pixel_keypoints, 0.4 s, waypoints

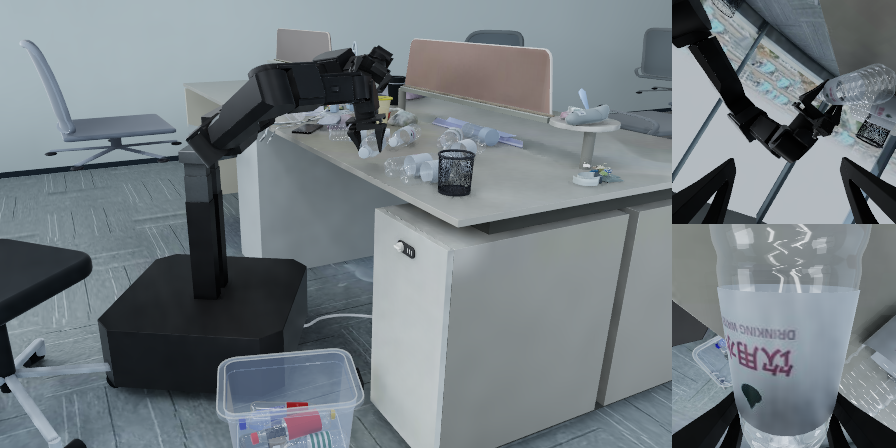R 96 -211 1663, 17 92 35, 94 -4 -34, 53. L 87 -433 1830, -36 67 -65, 85 53 7, 81. Camera 1184, 0 -94 -34

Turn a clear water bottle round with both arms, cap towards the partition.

R505313515513376512531365513 L550275497552322501521298506
